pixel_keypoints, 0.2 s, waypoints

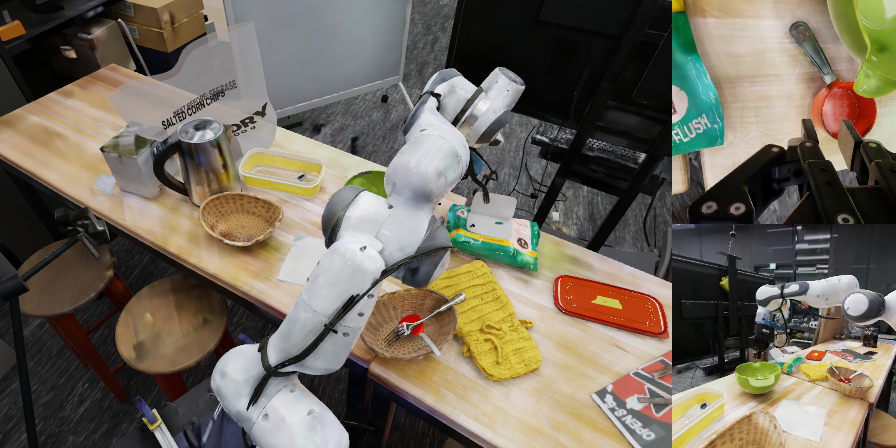R 264 -118 1175, -32 58 75, -78 -61 14, 24. Camera 860, 0 -69 -73

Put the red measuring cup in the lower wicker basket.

R611403526594452525584441524
